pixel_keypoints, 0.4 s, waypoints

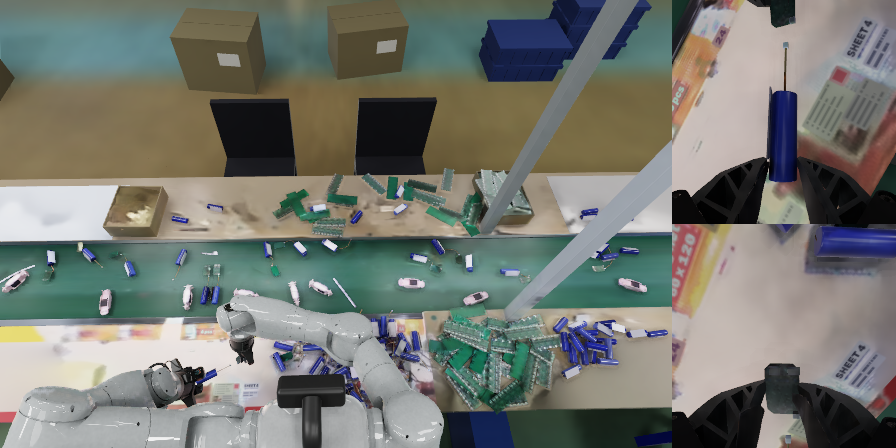R -299 420 1253, -11 70 71, 49 66 -57, 24. L -417 475 1193, 12 28 95, 49 82 -30, 21. Camera 1340, 1 -56 -83

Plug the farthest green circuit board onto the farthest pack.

R404668502405688500409703504 L345745500367741503364732498
